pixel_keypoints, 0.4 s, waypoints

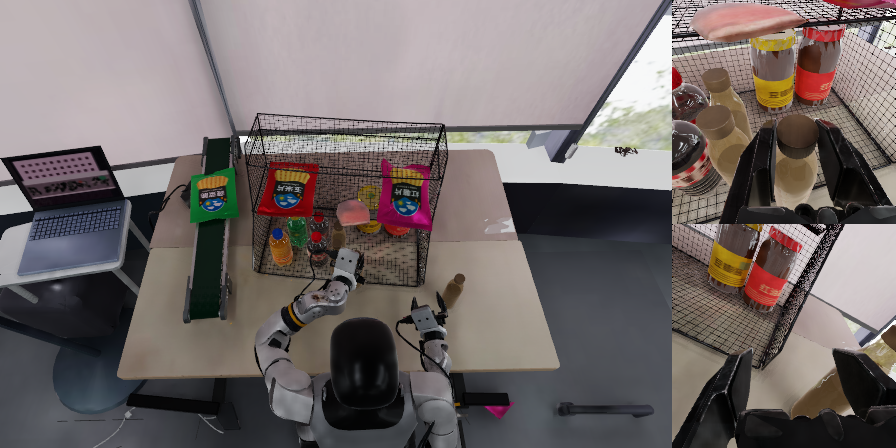R 240 196 1074, 0 -73 69, 88 -33 -35, 57. L 55 82 1085, 35 -59 73, 93 29 -22, 26. Camera 1129, -1 -55 -83

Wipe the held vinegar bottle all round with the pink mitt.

R609688513588626507621625516 L507577526525533526518530520
